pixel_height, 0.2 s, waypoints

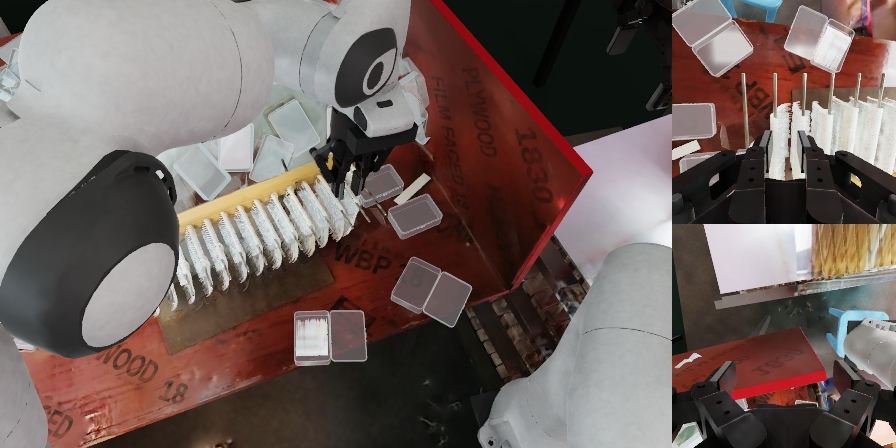R 347 470 484, 0 100 -1, 22 -1 -97, 85. L 19 714 499, -9 97 -23, -90 -18 -40, 23. Camera 900, 0 86 52, 100 0 0

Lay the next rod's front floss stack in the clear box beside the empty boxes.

R636075430500500500500 L352186178501500499501
